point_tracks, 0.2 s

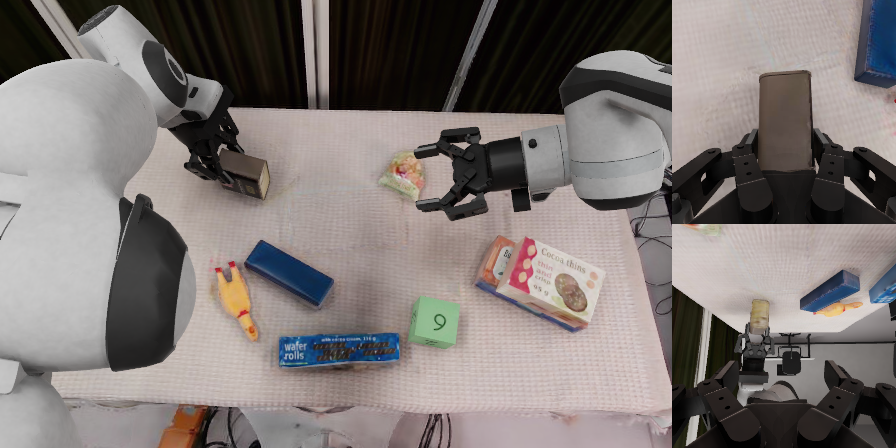R 133 -71 734, -91 13 38, -3 92 -38, 85. L -199 -112 882, 38 50 78, -29 86 -42, 49. Camera 852, 2 -38 -93
0: (499.2, 165.8, 0.688)
1: (418.5, 150.4, 0.754)
2: (420.9, 209.0, 0.714)
10: (192.6, 122.9, 0.789)
11: (224.6, 180.2, 0.868)
12: (238.6, 150.7, 0.897)

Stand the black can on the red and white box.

0: (499.1, 165.7, 0.688)
1: (418.5, 150.4, 0.754)
2: (420.9, 209.1, 0.714)
10: (192.3, 115.1, 0.760)
11: (230.7, 165.4, 0.848)
12: (236.6, 152.5, 0.860)
